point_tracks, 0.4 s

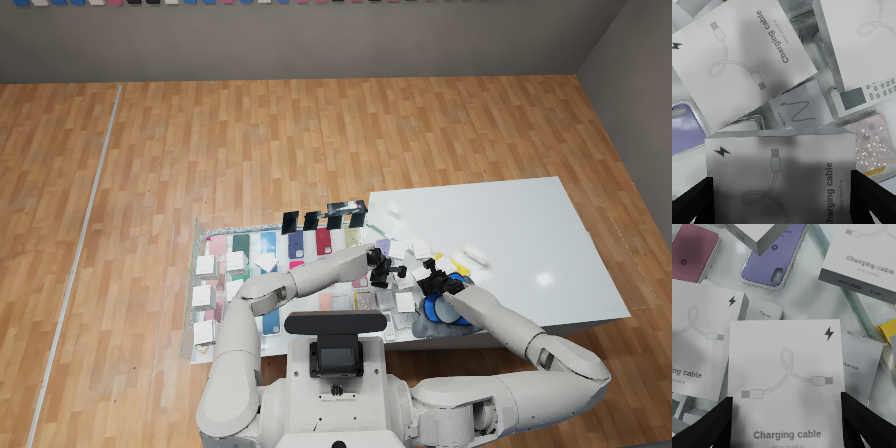R 371 231 1437, -27 -4 96, 89 -39 23, 62. L 203 226 1433, 34 52 78, -24 85 -47, 74. Camera 1411, 0 -48 -88
0: (441.6, 285.9, 1.321)
1: (417.1, 283.9, 1.427)
2: (433.5, 275.4, 1.446)
10: (377.9, 266.2, 1.339)
11: (383.1, 289.2, 1.411)
12: (387.0, 268.2, 1.454)

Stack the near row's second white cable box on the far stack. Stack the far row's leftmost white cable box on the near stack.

0: (441.6, 283.2, 1.303)
1: (417.5, 280.6, 1.411)
2: (433.2, 272.6, 1.427)
10: (374.7, 263.4, 1.324)
11: (380.3, 286.3, 1.396)
12: (383.8, 266.1, 1.438)
